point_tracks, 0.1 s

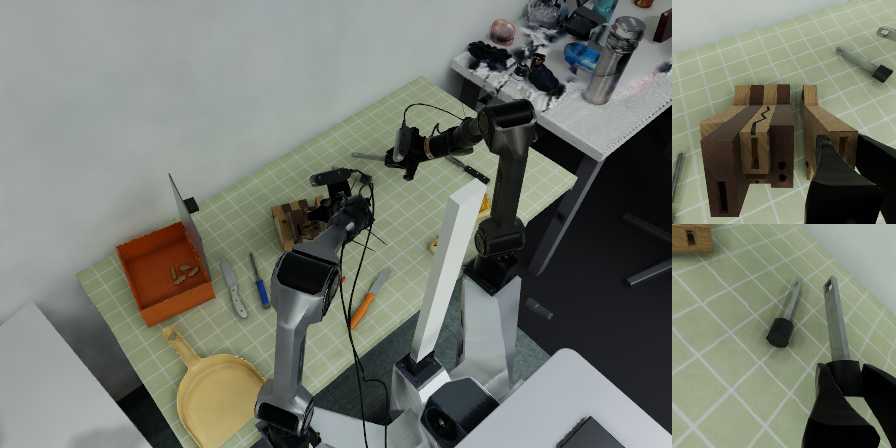R 148 -177 1490, -67 11 73, 15 -95 28, 28. L -8 -41 1304, -21 -9 97, 95 -23 19, 22. Camera 1147, 0 -61 -79
0: (426.0, 149.4, 1.402)
1: (389.7, 166.7, 1.484)
2: (391.9, 150.5, 1.497)
10: (343.9, 209.9, 1.187)
11: (340.9, 204.8, 1.308)
12: (323.9, 208.8, 1.300)

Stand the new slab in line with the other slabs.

0: (426.0, 149.4, 1.402)
1: (390.0, 164.8, 1.485)
2: (391.6, 152.4, 1.495)
10: (340.3, 210.4, 1.183)
11: (335.2, 204.5, 1.302)
12: (322.6, 207.5, 1.297)
